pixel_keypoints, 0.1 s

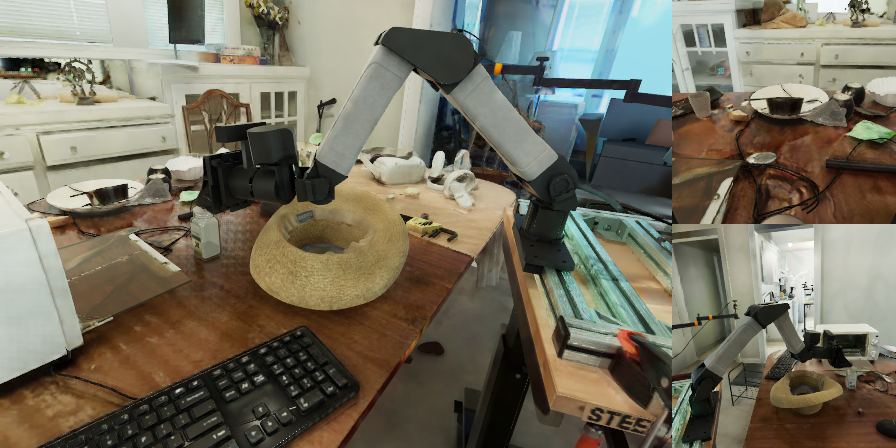R -240 -45 701, -84 -14 52, 54 -29 79, 40. Camera 389, 5 -91 -41

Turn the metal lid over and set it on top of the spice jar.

R419486513369469532377466487
